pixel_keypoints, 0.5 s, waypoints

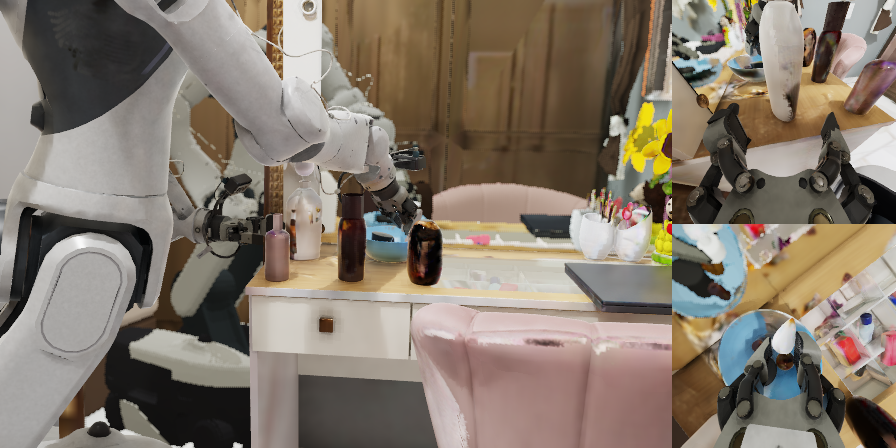R 155 3 1366, 45 63 63, 72 15 -67, 30. L -133 21 1356, 95 9 -29, -30 18 -94, 100. Camera 345, 1 -98 -20

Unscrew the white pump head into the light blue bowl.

R549460507568513498576516513 L388507500426524498450507502
